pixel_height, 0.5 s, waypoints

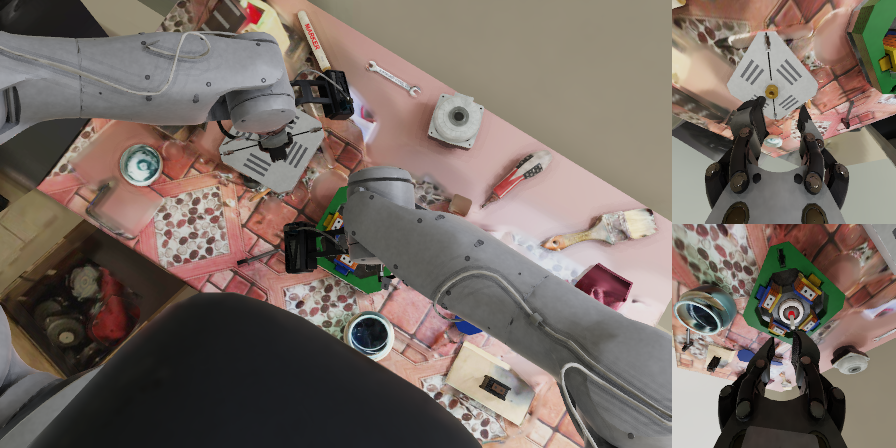R 50 967 123, -1 100 1, -6 -1 100, 23. L -91 982 282, 1 100 1, 26 1 -97, 40. Camera 1078, 0 99 15, 100 0 0

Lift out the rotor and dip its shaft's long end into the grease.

R363233111499507499499 L267134100500500500501
